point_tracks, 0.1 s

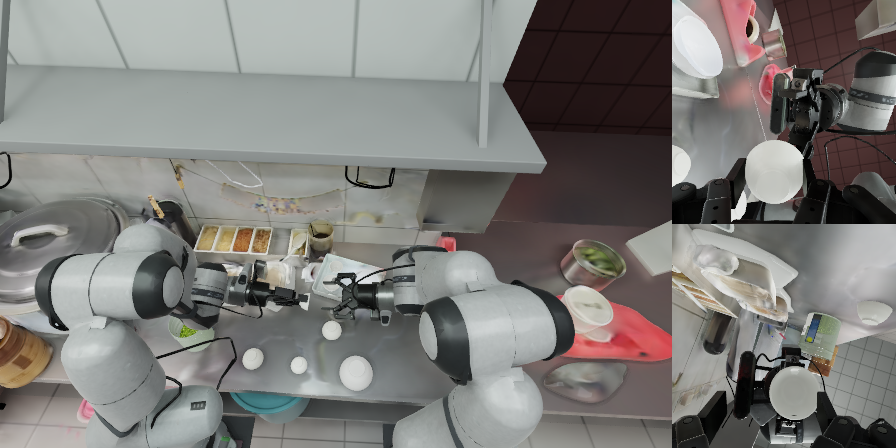R -37 225 1053, -96 5 28, -6 92 -38, 76. L -98 239 1048, 99 16 6, 12 -43 -89, 50. Camera 1144, 2 -65 -76
0: (361.6, 296.1, 1.019)
1: (325.2, 280.6, 1.071)
2: (322.9, 311.4, 1.035)
10: (266.2, 295.0, 1.041)
11: (305.0, 297.9, 1.016)
12: (304.2, 303.0, 1.079)

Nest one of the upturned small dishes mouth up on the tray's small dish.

0: (360.2, 300.6, 1.014)
1: (323.2, 284.4, 1.060)
2: (320.3, 315.4, 1.019)
10: (269.0, 296.0, 1.046)
11: (307.2, 298.4, 1.032)
12: (307.5, 300.9, 1.059)
